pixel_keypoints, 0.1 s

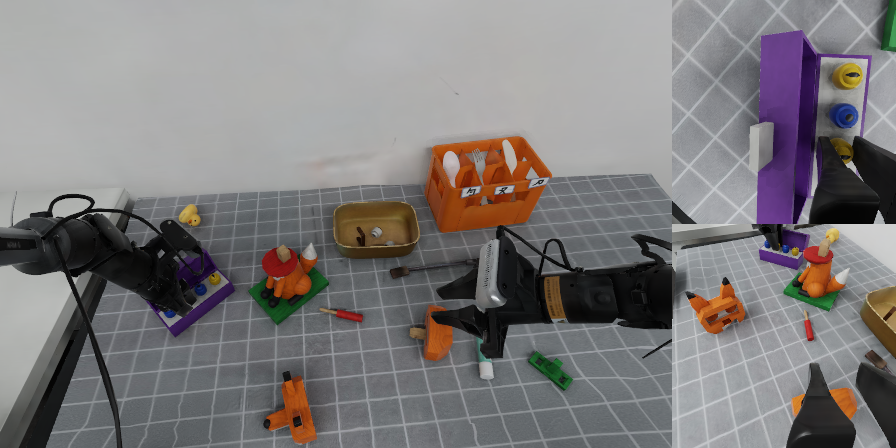R 149 114 527, -76 21 62, 30 -72 62, 30. L -262 126 656, 20 48 85, 73 50 -46, 19. Camera 616, -3 -66 -75

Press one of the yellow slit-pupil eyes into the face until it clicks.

R700611500604648497609598503 L302564486351611493345600481
